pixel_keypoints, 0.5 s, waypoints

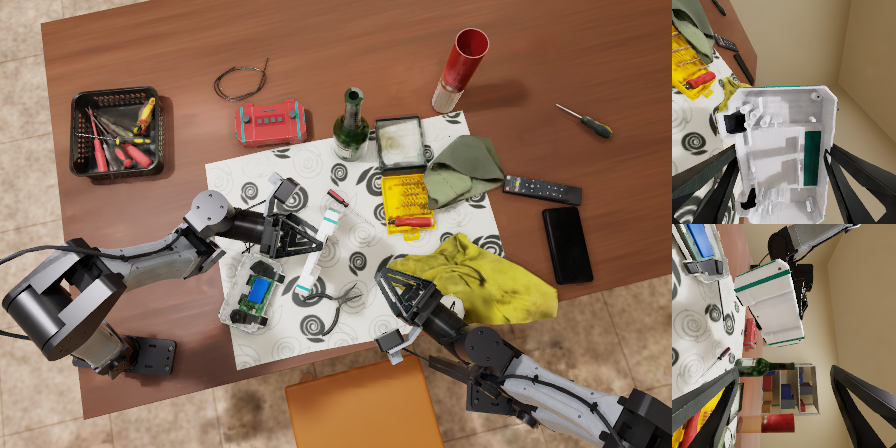R 83 92 759, -77 -62 12, 0 -20 -98, 98. L -33 30 781, 98 20 -4, -6 10 -99, 86. Camera 946, 0 -22 -98

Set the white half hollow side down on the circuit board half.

R579637523520582519515595520 L411506501470539498479532492
